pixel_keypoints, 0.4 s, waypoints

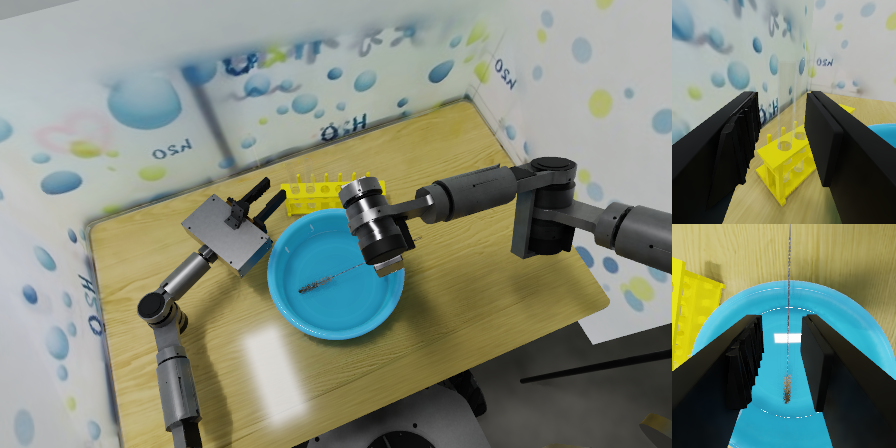R 79 37 792, 17 25 95, 36 89 -29, 27. L -124 -63 831, 63 -69 36, 78 57 -25, 32. Camera 891, 0 -41 -91

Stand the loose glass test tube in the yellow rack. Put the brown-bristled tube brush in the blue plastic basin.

R537507500538515499546545501 L391517500444463501427443499
